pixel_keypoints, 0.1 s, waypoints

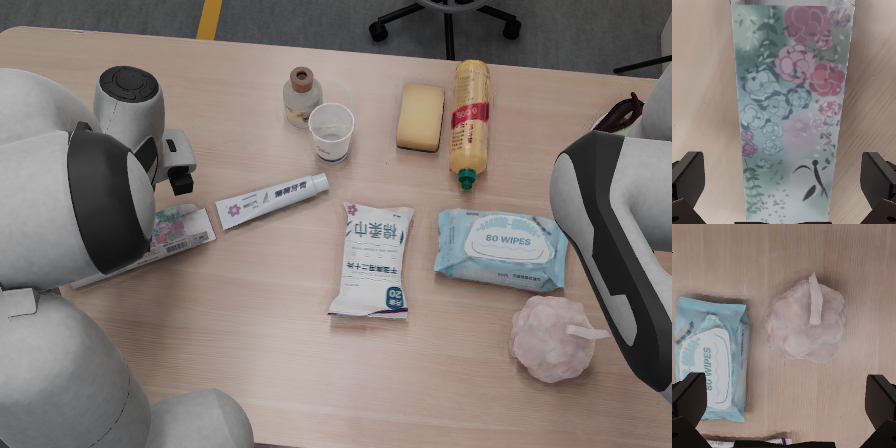R 326 20 990, 0 47 89, -10 88 -46, 85. L -315 4 1264, -21 52 82, 38 82 -43, 85. Camera 1201, 0 -44 -90

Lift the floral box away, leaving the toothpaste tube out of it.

L291417458299531462280446461
